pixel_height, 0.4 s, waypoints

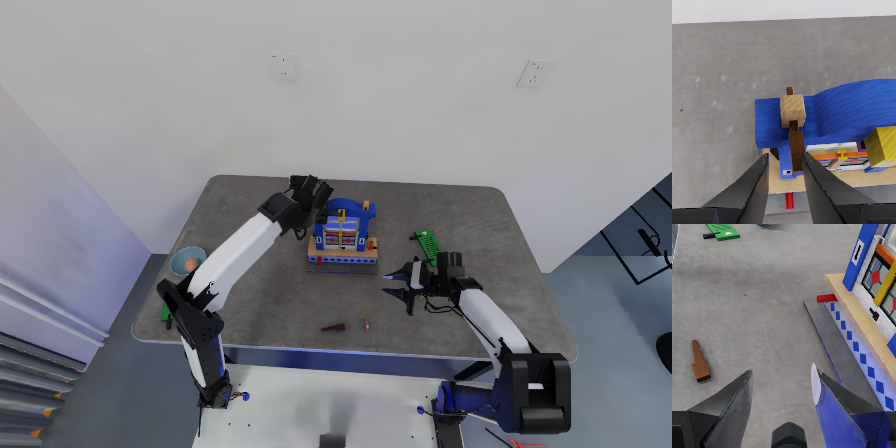R 156 725 377, -84 47 28, 28 -7 96, 36. L -57 577 523, 6 70 71, 100 0 -8, 21. Camera 890, 1 77 64, 100 -1 0

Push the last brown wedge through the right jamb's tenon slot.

R362308090494464458501 L302209334512522490502
